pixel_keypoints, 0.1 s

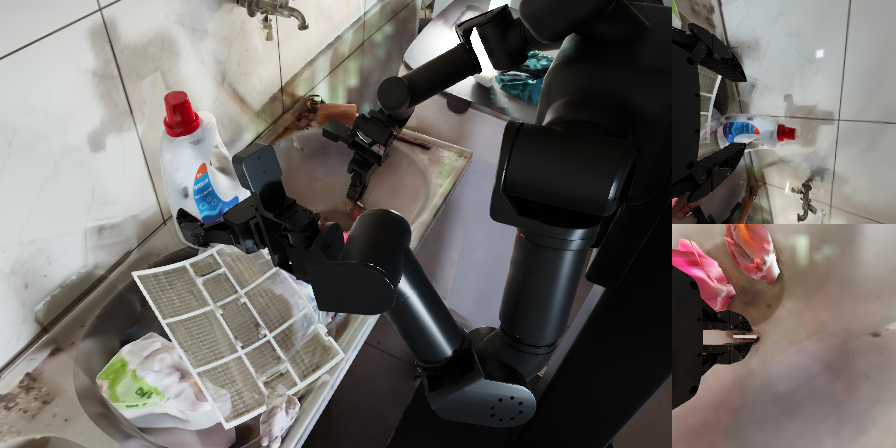R 51 -72 1454, -15 59 79, 55 -61 57, 16. L -200 -45 852, -68 -31 67, 71 -52 48, 105. Camera 868, 0 -69 -72

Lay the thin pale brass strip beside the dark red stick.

R528417502516467503522457500
